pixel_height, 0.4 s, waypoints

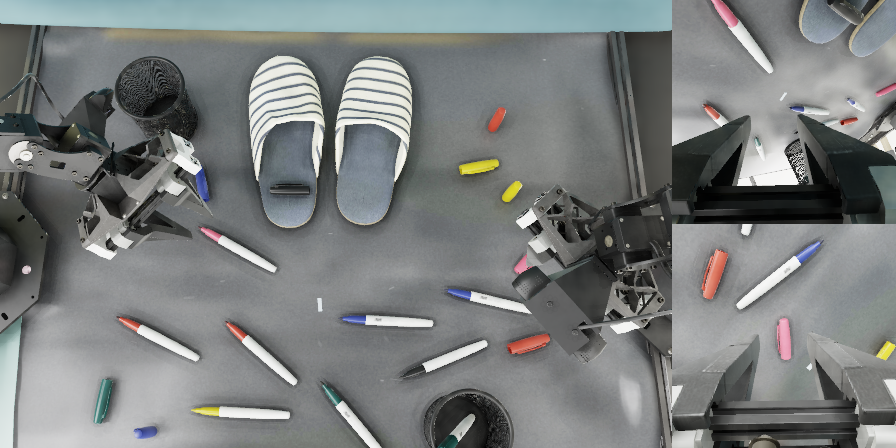R 228 650 132, -22 98 -2, -66 -13 74, 33. L -170 662 198, 56 82 -12, 73 -42 55, 31. Camera 784, -1 96 28, 100 1 0

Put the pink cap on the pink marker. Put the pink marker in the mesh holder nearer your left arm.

R546247078503501477501 L198221070470461527501
